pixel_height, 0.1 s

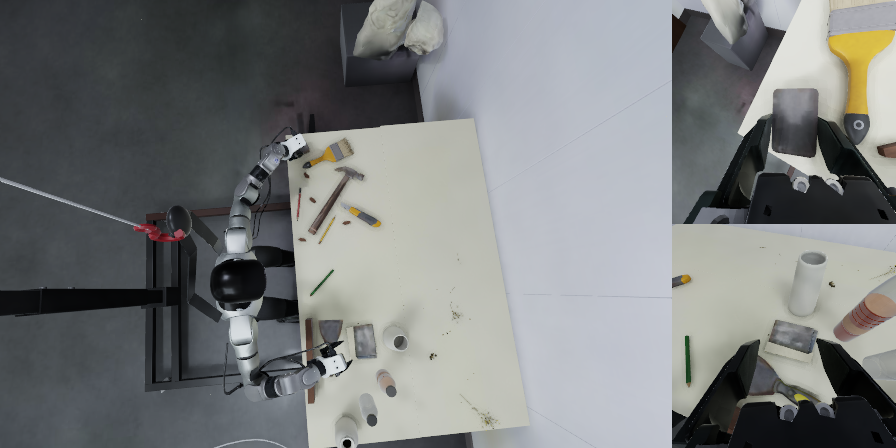R 43 1212 -203, 74 58 34, 41 1 -91, 60. L -133 1323 561, 46 76 45, 48 21 -85, 45. Camera 1360, 1 98 19, 100 -1 0

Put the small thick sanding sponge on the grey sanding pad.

R345351148500500500499 L301147059499501498455
